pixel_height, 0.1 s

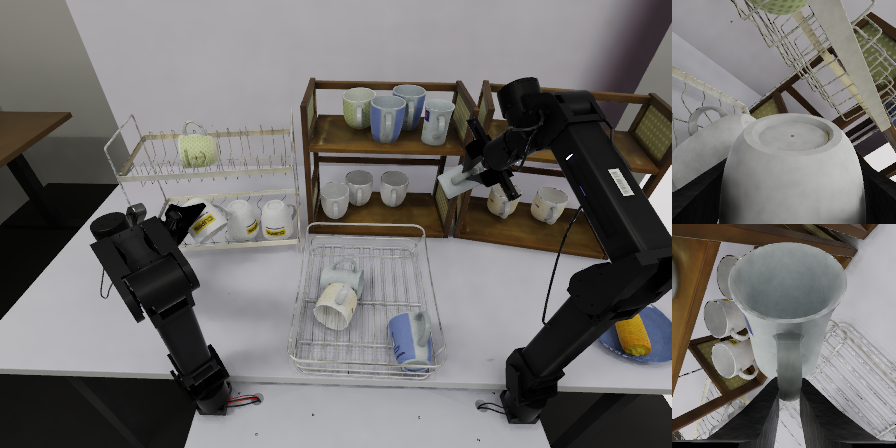R 273 406 641, -24 78 57, 42 61 -67, 13. L -323 522 654, 57 2 82, 53 -77 -35, 75. Camera 704, 0 65 76, 100 0 0

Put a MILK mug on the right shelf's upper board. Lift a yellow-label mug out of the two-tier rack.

R497153342525486462487 L218210194476517469460
